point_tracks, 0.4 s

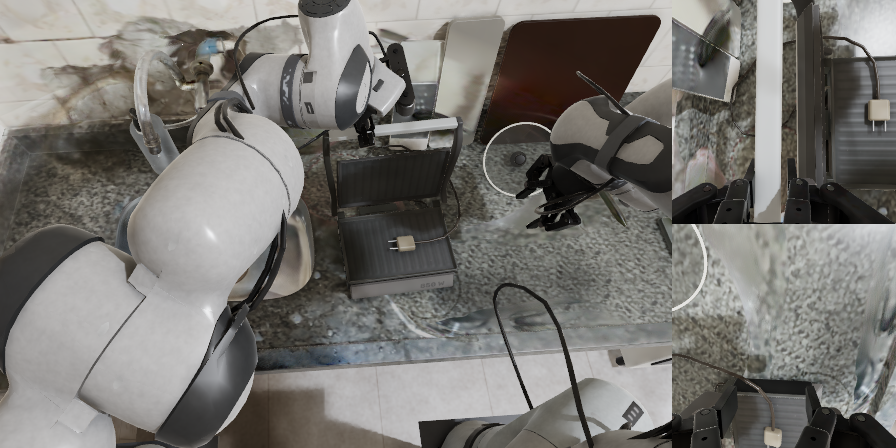R 373 -26 886, -27 41 87, 16 91 -38, 61. L 64 -173 894, 23 32 92, 13 93 -35, 26. Camera 973, 0 -44 -90
0: (572.2, 179.8, 0.781)
1: (521.4, 192.0, 0.901)
2: (534.5, 229.4, 0.870)
10: (357.4, 101.1, 0.784)
11: (370.4, 145.9, 0.886)
12: (366.7, 125.7, 0.902)

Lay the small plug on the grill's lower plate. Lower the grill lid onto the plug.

0: (580.0, 175.7, 0.783)
1: (528.7, 190.9, 0.902)
2: (543.0, 227.3, 0.869)
10: (357.4, 101.1, 0.784)
11: (370.4, 145.8, 0.886)
12: (366.7, 125.8, 0.902)
